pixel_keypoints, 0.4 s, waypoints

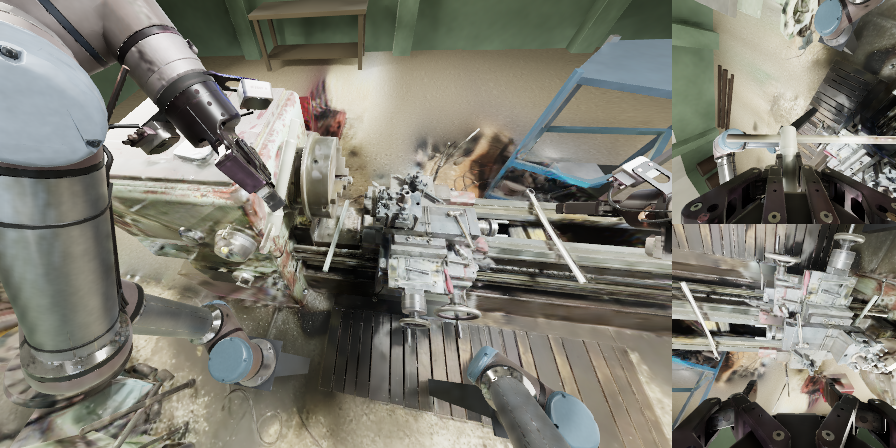R 585 -38 533, 0 -8 100, -100 -2 0, 87. L -93 -38 337, 55 74 38, -16 -35 92, 18. Camera 1162, -7 -55 -83

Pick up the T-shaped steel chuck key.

R759407442703413471668413414 L382359500440461476440467526
